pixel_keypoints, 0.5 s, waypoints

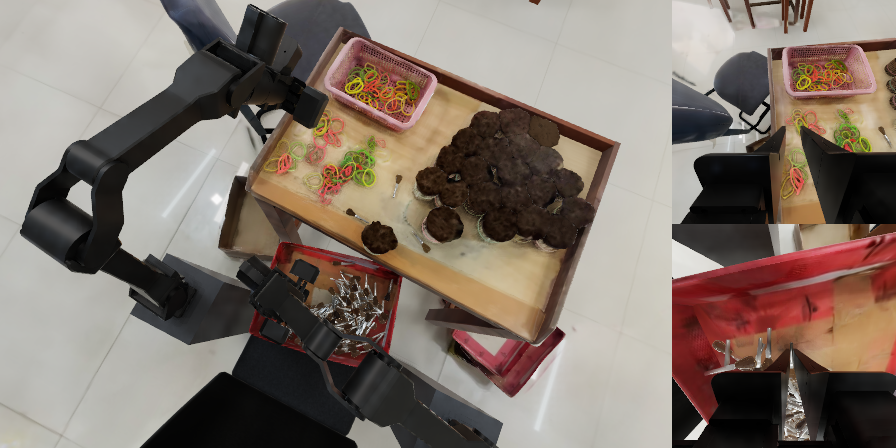R -101 191 887, 1 25 97, 44 -87 22, 2. L -82 -256 696, 32 -29 90, 84 53 -13, 17. Camera 921, 1 -24 -97

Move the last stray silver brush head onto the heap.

R471622433475630443478621441 L426296500466309499449293500
